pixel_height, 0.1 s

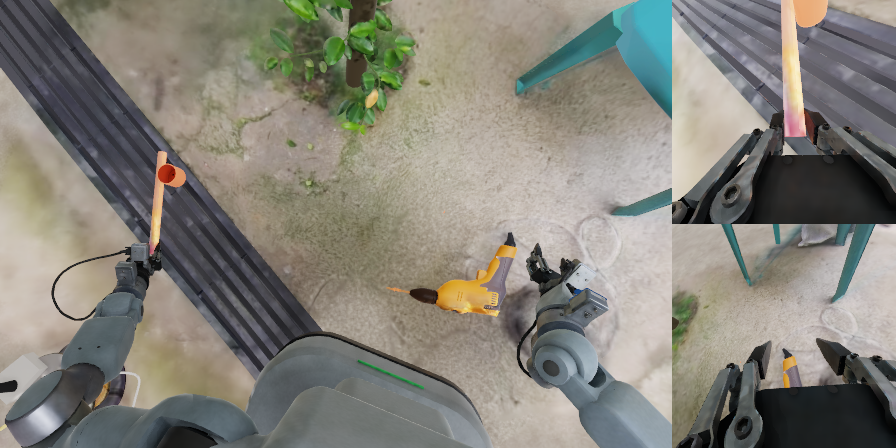R 369 954 14, 24 76 61, 85 14 -51, 66. L -694 1138 46, -21 78 59, 96 27 -3, 25. Camera 1189, -12 99 9, 99 12 0

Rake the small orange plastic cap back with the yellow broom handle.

R550253235500500500501 L164244050500510497475
